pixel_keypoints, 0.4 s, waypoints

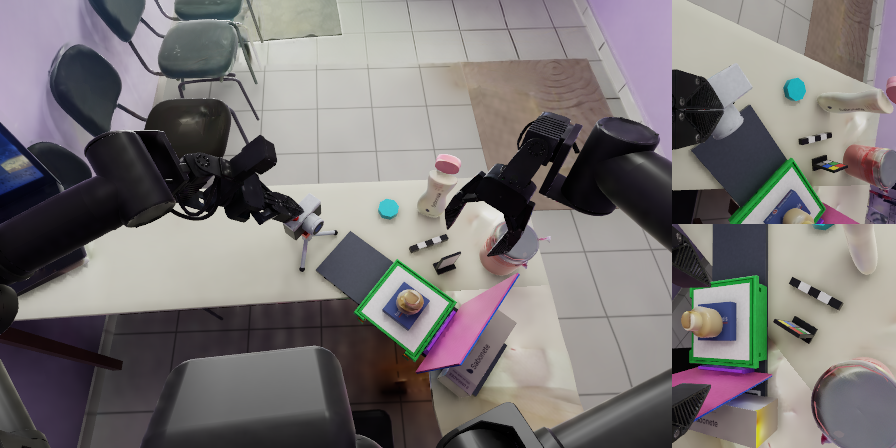R 256 31 775, -22 66 72, 77 57 -28, 84. L -84 -24 833, 62 20 75, 24 87 -43, 0. Camera 919, 0 -45 -89

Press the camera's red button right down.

R664458500608500501657549499 L412453483460484485458471485
